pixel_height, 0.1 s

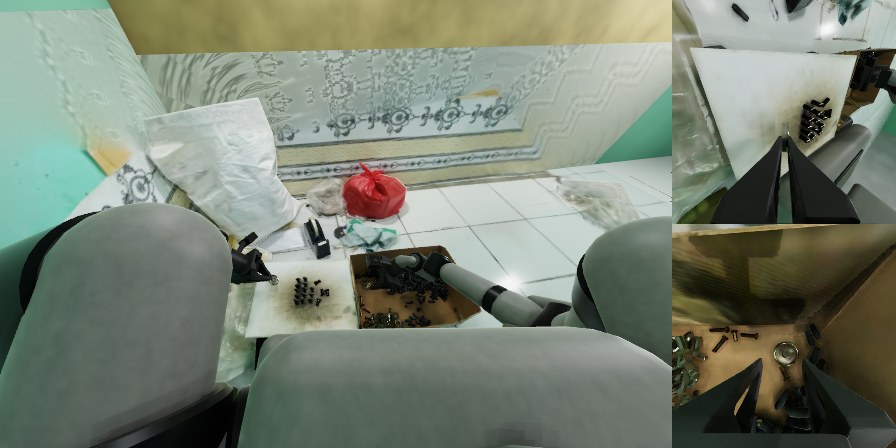R 131 691 378, -63 77 -5, -7 1 100, 45. L -199 563 323, 61 79 4, 79 -61 5, 7. Base. Camera 732, 0 72 69, 100 0 0

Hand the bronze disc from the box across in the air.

R368284026499500500499 L269279156500500500493 B500500500
